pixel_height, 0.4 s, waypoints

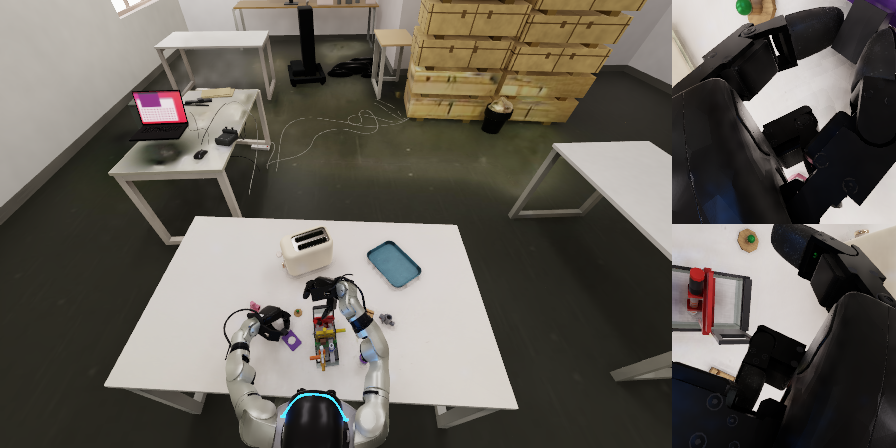R -78 864 403, -45 73 -52, -63 16 76, 88, tips -3 30 132, -4 135 128, -40 44 61. L -209 1077 403, 40 87 -30, -61 0 -80, 17, tips -2 -74 129, -2 -96 131, -41 -42 56. Camera 1088, 0 74 67, 100 0 0

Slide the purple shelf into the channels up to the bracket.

R322309207499505502505t500500500i500499500 L283329018499499500483
